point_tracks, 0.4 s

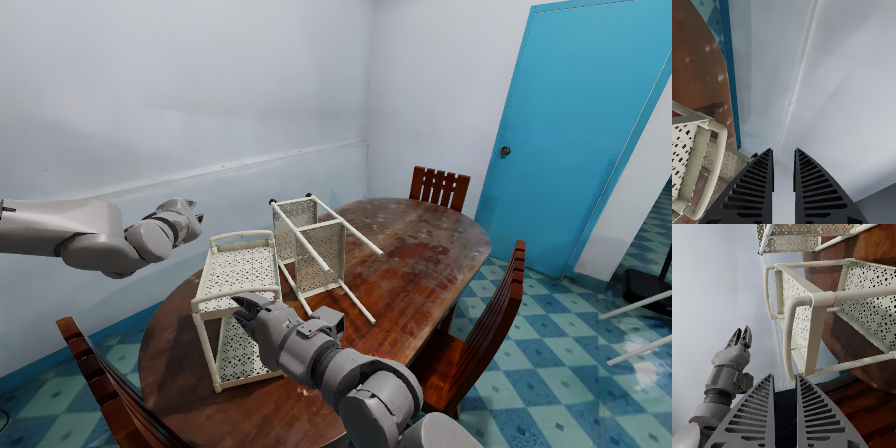R -192 164 539, -74 -14 66, 2 97 23, 28. L -390 -37 753, -19 -24 95, -39 -87 -30, 27. Base. Camera 729, 1 -89 -45
0: (275.5, 330.5, 0.460)
1: (238.4, 295.6, 0.533)
2: (240.8, 317.3, 0.544)
10: (180.1, 220.6, 0.639)
11: (190.9, 203.2, 0.746)
12: (200.1, 218.2, 0.760)
base: (0.000, 0.000, 0.000)

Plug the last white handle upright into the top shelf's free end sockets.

0: (275.5, 332.5, 0.454)
1: (237.5, 297.6, 0.528)
2: (239.9, 320.0, 0.538)
10: (180.1, 220.6, 0.639)
11: (190.7, 203.1, 0.746)
12: (200.1, 218.5, 0.760)
